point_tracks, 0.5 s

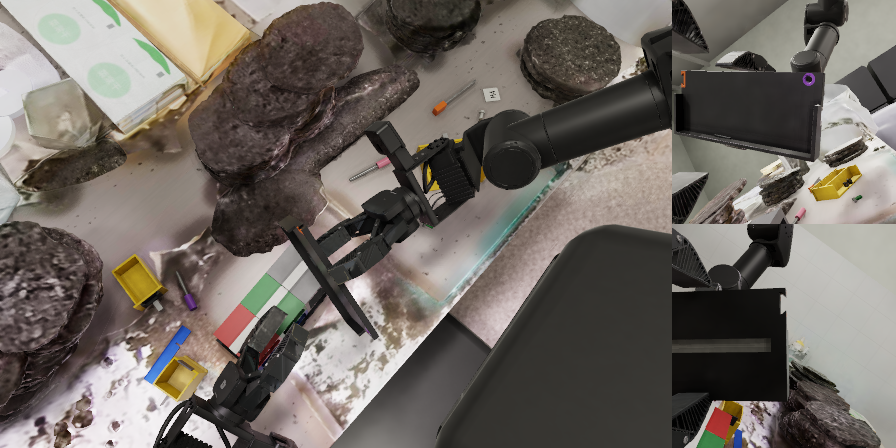R -27 63 708, -79 59 -18, -35 -19 92, 88. L -57 123 709, 56 -81 17, -36 -6 93, 102. Camera 946, 0 -31 -95
0: (382.2, 219.4, 0.730)
1: (329.7, 279.9, 0.659)
2: (305.5, 258.9, 0.758)
10: (246.1, 383.4, 0.689)
11: (284.5, 301.7, 0.765)
12: (309.6, 320.8, 0.652)

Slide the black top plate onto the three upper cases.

0: (368.2, 227.2, 0.735)
1: (308.9, 278.9, 0.674)
2: (295.1, 269.4, 0.737)
10: (246.4, 383.5, 0.689)
11: (284.8, 301.7, 0.765)
12: (309.9, 320.8, 0.652)
